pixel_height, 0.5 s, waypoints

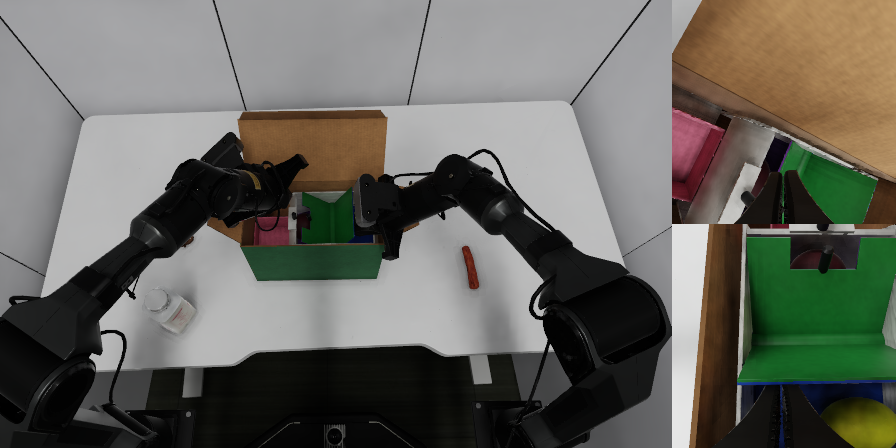R 43 712 322, -61 79 2, -1 -3 100, 0. L -86 664 368, 32 84 44, 76 -50 41, 0. Camera 880, 0 91 42, 100 0 0

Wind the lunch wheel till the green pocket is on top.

R358230171502499501500 L240180259524503506500
